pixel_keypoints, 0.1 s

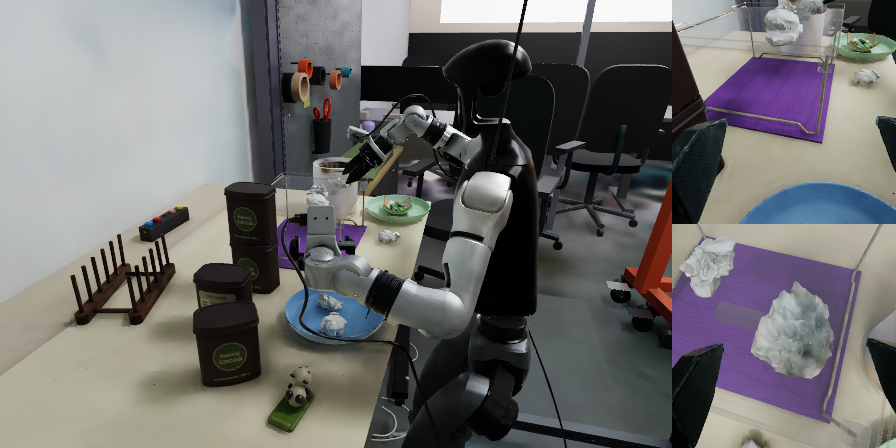R 30 -124 1198, -75 63 21, -4 -36 93, 85. L -26 32 885, 1 -22 97, 100 0 -1, 85. Camera 506, 0 -92 -38

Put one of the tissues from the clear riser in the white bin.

R544388503510443502507424507 L484553500
